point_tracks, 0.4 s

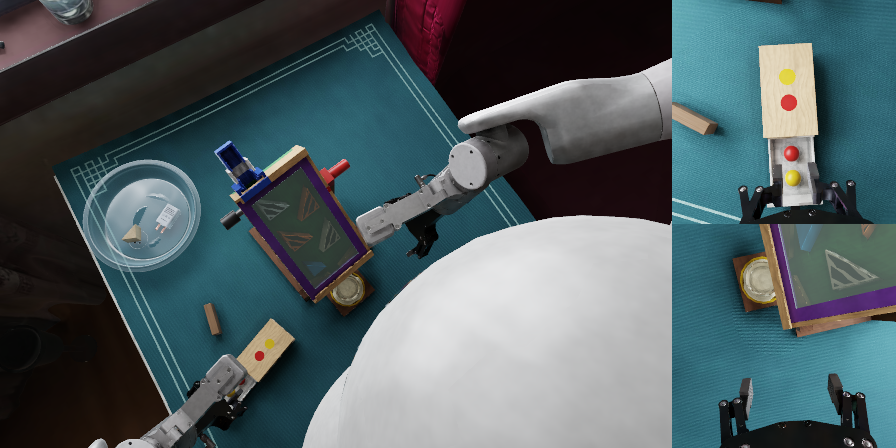R 114 13 797, -30 38 87, -50 -84 20, 70. L -187 290 807, 29 -10 95, 77 62 -17, 23. Camera 916, 0 -26 -97
0: (436.6, 201.8, 0.692)
1: (416.3, 253.8, 0.788)
2: (388.6, 209.4, 0.806)
10: (187.7, 426.0, 0.693)
11: (237.9, 399.1, 0.804)
12: (219.7, 382.1, 0.811)

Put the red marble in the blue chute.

0: (436.5, 201.7, 0.692)
1: (416.3, 253.8, 0.788)
2: (388.5, 209.2, 0.806)
10: (196.9, 416.6, 0.717)
11: (244.3, 391.3, 0.827)
12: (226.9, 375.3, 0.834)
